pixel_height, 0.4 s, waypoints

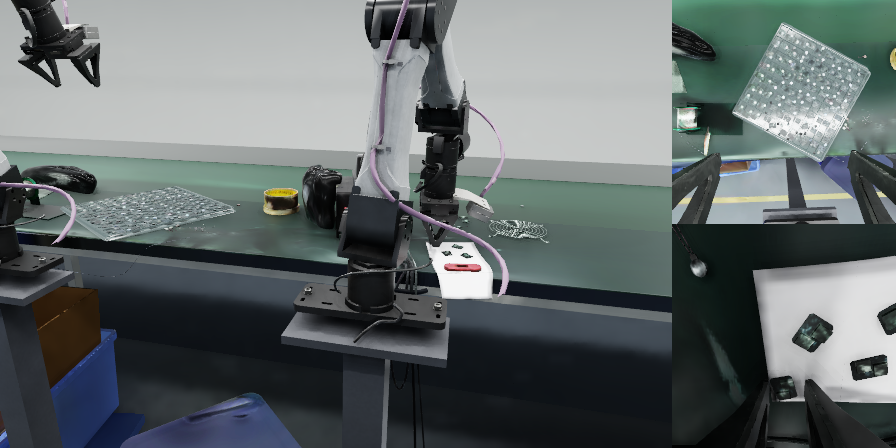R 192 321 874, 1 100 7, -14 7 -99, 24. L -524 37 1013, 13 89 44, 97 -2 -26, 90. Camera 337, 0 32 95, 100 0 0

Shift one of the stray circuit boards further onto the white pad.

R436238016494499502498
